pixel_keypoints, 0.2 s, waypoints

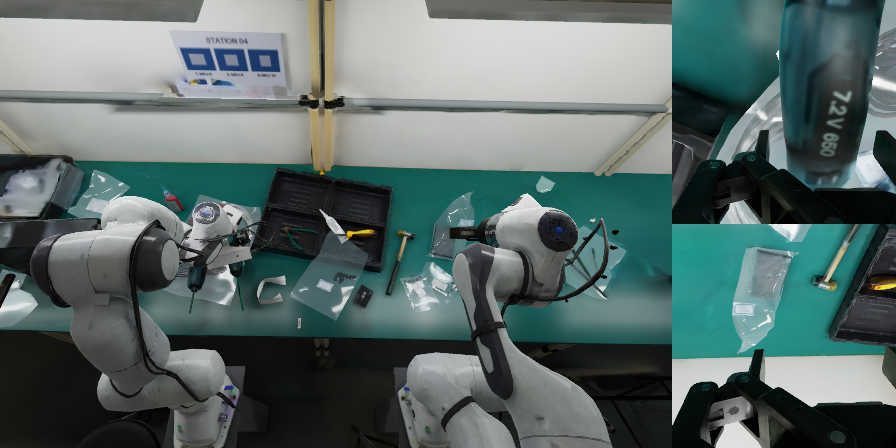R 350 27 928, -3 5 100, -100 -2 -2, 88. L -369 86 1275, -7 33 94, -96 24 -16, 79. Camera 1189, 2 -50 -87

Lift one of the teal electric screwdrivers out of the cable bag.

L389521503381542502412531503
